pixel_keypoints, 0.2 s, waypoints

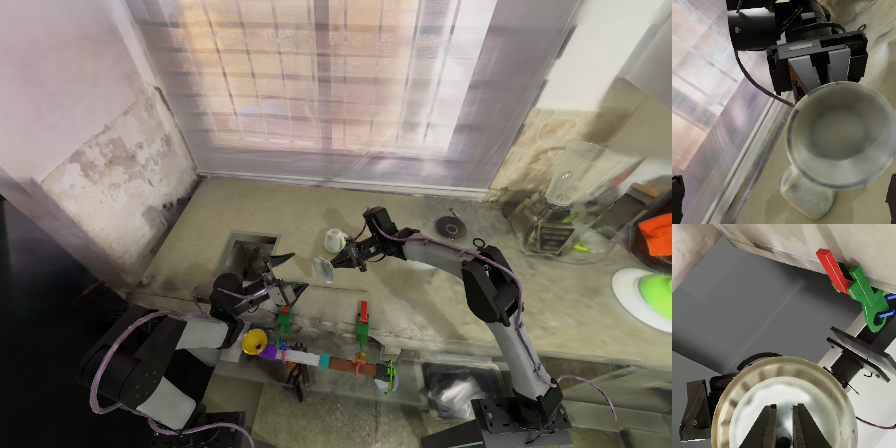R -10 119 855, -90 42 10, 42 90 9, 7. L -105 127 783, 83 -42 36, 35 91 24, 89. Camera 875, 0 -64 -77

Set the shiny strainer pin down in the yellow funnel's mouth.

R532523483492541475493549478 L420604499469598502453542499
